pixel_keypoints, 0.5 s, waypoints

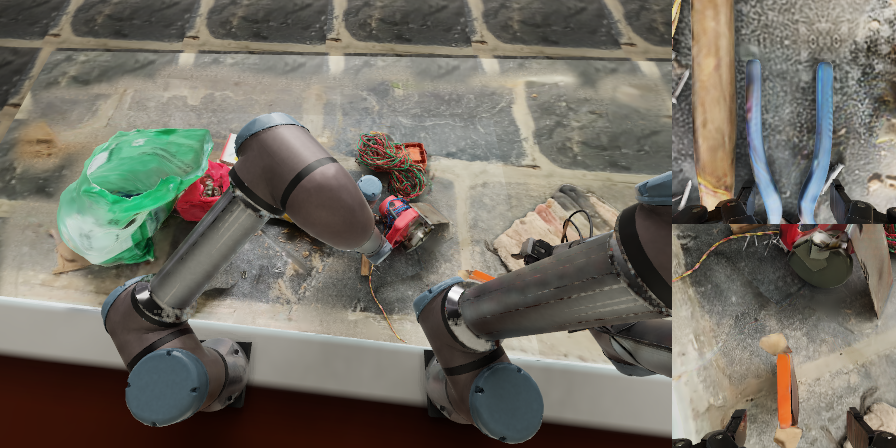R 503 133 820, -15 29 95, 42 -84 33, 80. L 65 2 1125, -11 35 93, -99 -15 -6, 63. Camera 1067, -1 -36 -93

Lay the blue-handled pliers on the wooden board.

R709559500670591502678548498 L522483501511499502522502500
